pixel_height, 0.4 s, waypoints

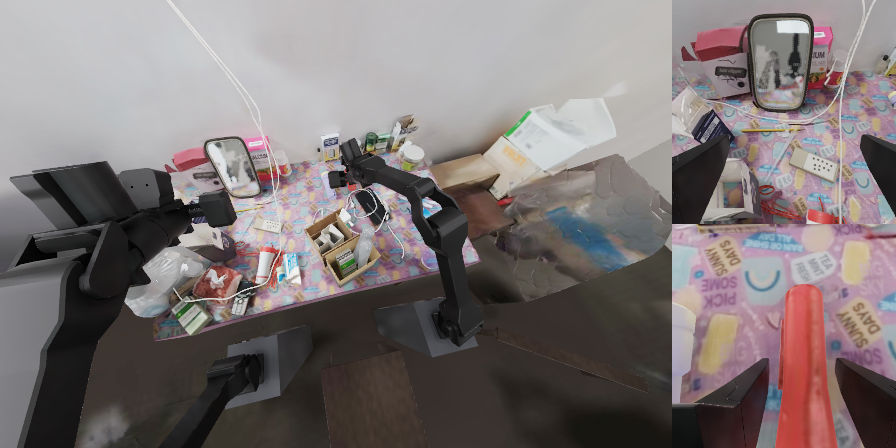R 54 611 500, -12 82 56, 98 1 20, 41. L -293 334 213, -15 61 78, 98 1 18, 86. Camera 631, -1 90 44, 100 1 0

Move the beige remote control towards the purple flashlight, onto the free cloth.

R352174065500500500501 L197203297500500500500
